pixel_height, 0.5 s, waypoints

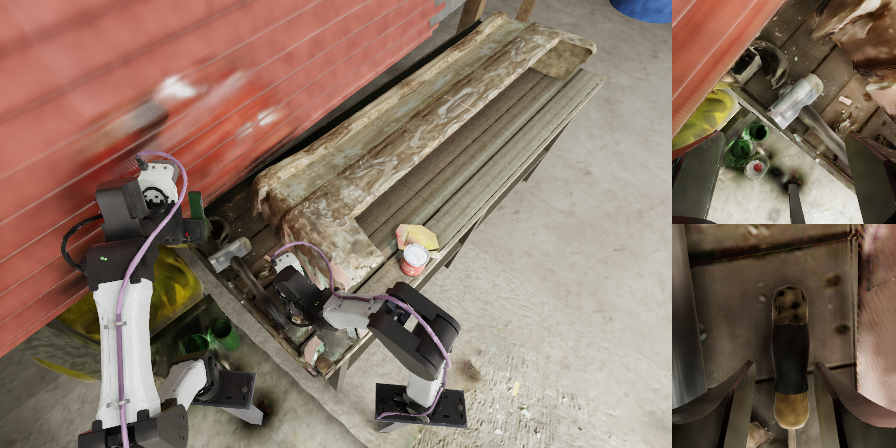R -86 942 372, -38 72 57, 81 -3 58, 41. L -303 654 423, 5 57 82, 100 -2 -5, 87. Camera 965, 2 84 54, 100 -3 0

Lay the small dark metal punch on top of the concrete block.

R295295019503503499499 L183221312
